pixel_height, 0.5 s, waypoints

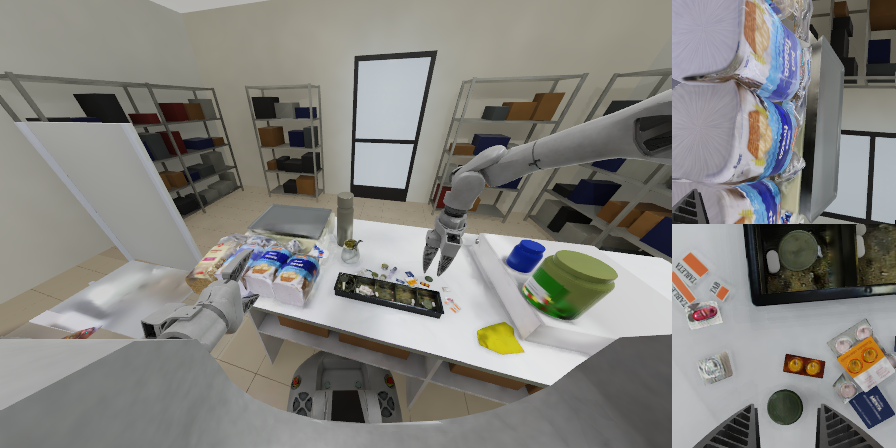R 344 516 483, -1 100 0, -94 0 34, 36. L -227 381 347, 1 36 93, -1 -93 36, 119. Base. Camera 568, -1 54 84, 100 1 0

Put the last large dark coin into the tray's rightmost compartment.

R430277015499499500500 L252274187500500500499 B500500500
